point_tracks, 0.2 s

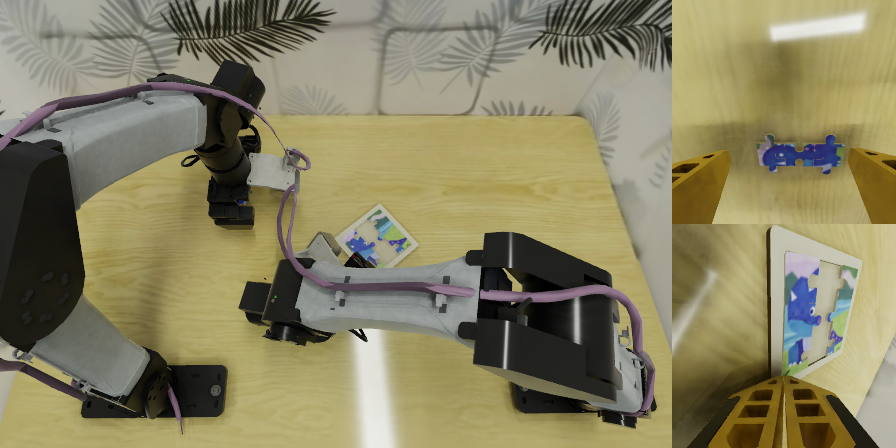R 56 86 632, 43 -15 89, 56 -73 -40, 0. L -153 -53 663, 2 32 95, 0 95 -32, 90. Camera 633, 1 -37 -93
0: (338.8, 301.6, 0.526)
1: (366.9, 281.5, 0.636)
2: (374.2, 273.1, 0.628)
10: (225.6, 159.0, 0.549)
11: (243.3, 223.5, 0.645)
12: (248.3, 163.6, 0.680)

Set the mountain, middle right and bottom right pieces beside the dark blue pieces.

0: (338.8, 301.6, 0.526)
1: (366.9, 281.4, 0.636)
2: (374.2, 273.1, 0.628)
10: (251.2, 141.1, 0.539)
11: (269.3, 209.8, 0.634)
12: (264.6, 150.2, 0.670)
